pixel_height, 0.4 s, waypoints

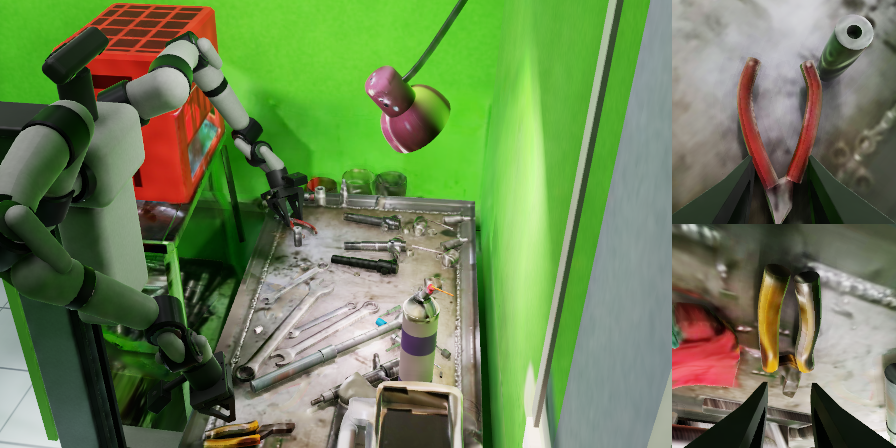R -187 1005 971, 34 94 6, -18 0 98, 27. L -108 1055 1677, 34 80 -50, -81 -2 -59, 34. Camera 1077, 0 54 84, 100 0 0

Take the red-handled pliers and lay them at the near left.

R227413070500501500502 L296221017502500497466
